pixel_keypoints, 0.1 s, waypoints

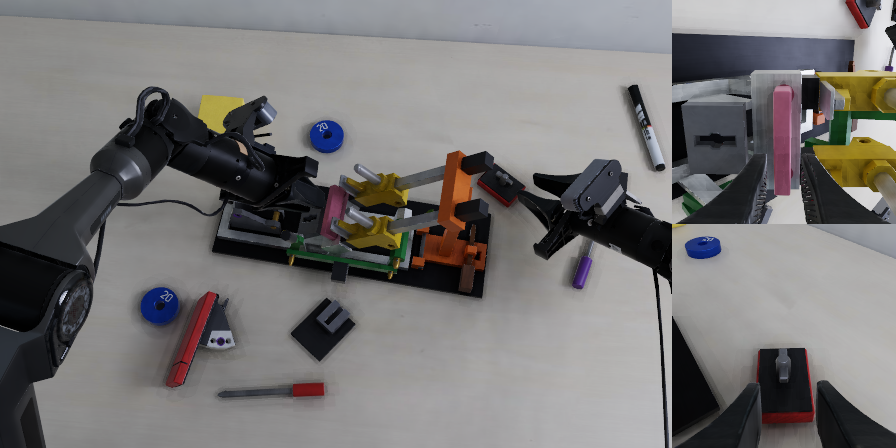R 271 -46 1006, -65 -40 64, 69 -67 29, 29. L -36 -32 932, 71 31 63, 70 -17 -70, 20. Camera 951, 0 -41 -91

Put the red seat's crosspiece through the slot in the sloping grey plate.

R774499502684467499707428501 L396411500483456498460466501
